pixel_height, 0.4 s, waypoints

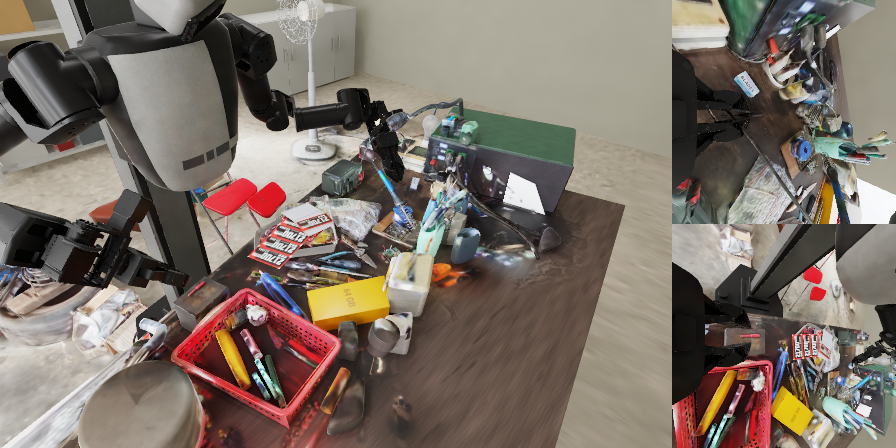R -333 603 592, 33 77 55, 86 0 -51, 26. L 221 689 1154, 34 72 -61, -87 -1 -50, 9. Camera 733, 0 61 79, 100 -1 0

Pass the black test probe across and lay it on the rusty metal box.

R182277130500500500501 L392170092500500499491
